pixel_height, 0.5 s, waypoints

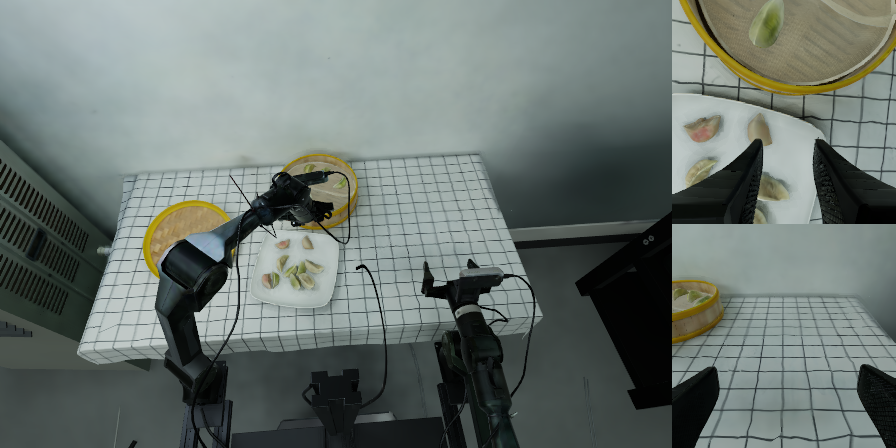R 257 758 376, -5 27 96, 100 -1 6, 99. L -81 780 532, 9 94 32, 99 -13 11, 34. Camera 916, -1 83 55, 100 2 0

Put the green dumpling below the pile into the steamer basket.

R448266158 L292276067465461499499
